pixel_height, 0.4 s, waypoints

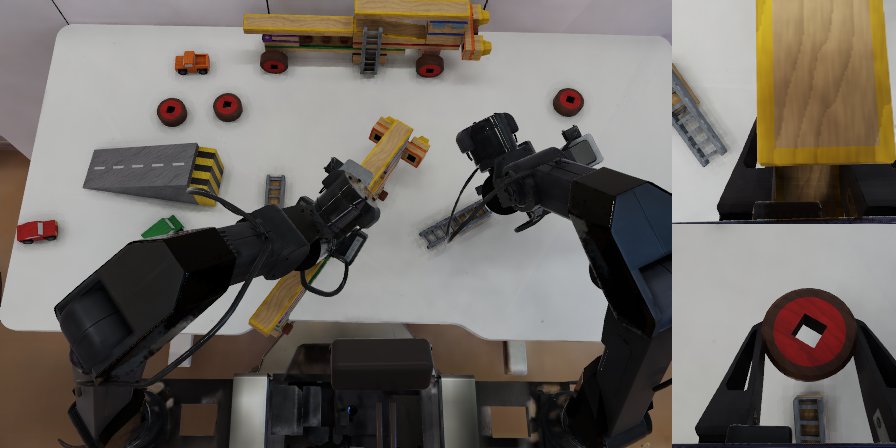R 324 830 360, 55 71 43, 43 20 -88, 51. L 8 827 280, 25 87 44, 84 4 -55, 31. Camera 954, 0 95 32, 100 0 0

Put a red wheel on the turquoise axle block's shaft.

R544175125500500500458 L357196123517461493469
